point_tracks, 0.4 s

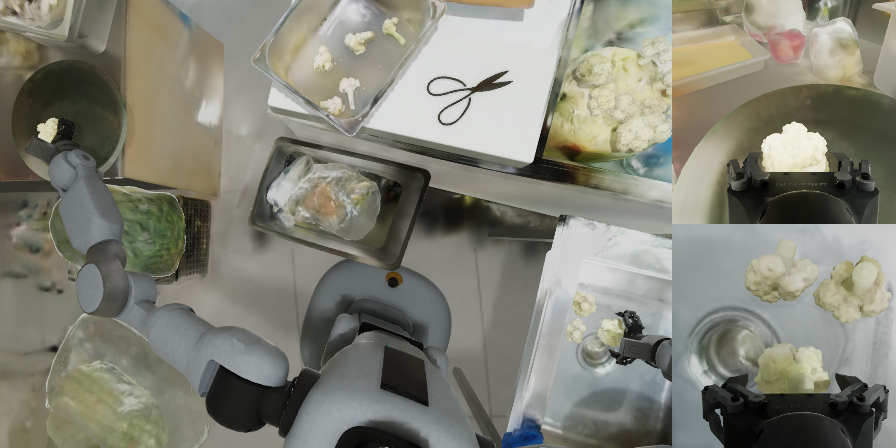R 784 306 1227, 11 2 99, 17 -99 0, 101. L -785 -258 1196, -60 -47 65, 58 -81 -5, 73. Camera 1019, -11 -2 -99
0: (636.7, 342.6, 1.108)
1: (608.4, 352.6, 1.227)
2: (615.7, 310.8, 1.227)
10: (60.7, 146.2, 1.118)
11: (61.7, 117.1, 1.193)
12: (43.4, 144.7, 1.198)

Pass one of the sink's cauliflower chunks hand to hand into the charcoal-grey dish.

0: (636.6, 342.5, 1.110)
1: (609.1, 349.6, 1.229)
2: (615.2, 314.1, 1.229)
10: (63.1, 147.7, 1.125)
11: (66.5, 115.2, 1.200)
12: (43.4, 149.4, 1.205)
